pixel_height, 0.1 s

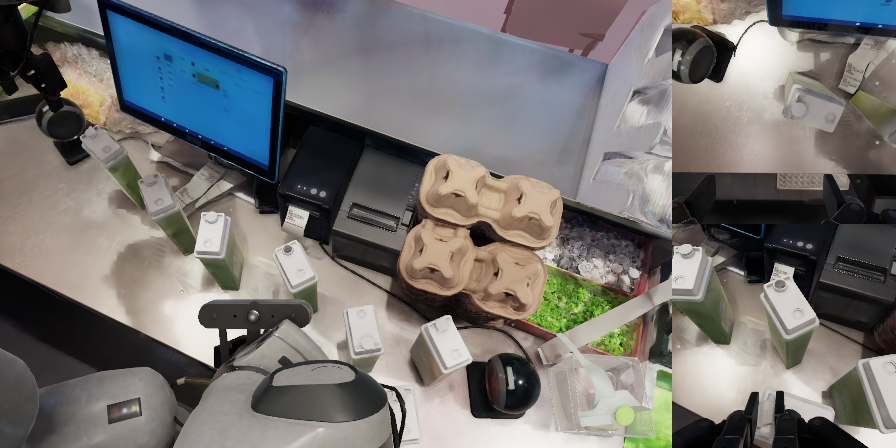R -89 675 159, 0 84 54, 100 0 0, 18. L -495 601 527, -8 98 -18, 92 0 -40, 89. Camera 906, 0 89 45, 100 0 0

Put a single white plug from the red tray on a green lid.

R274337222500500500482 L036102306
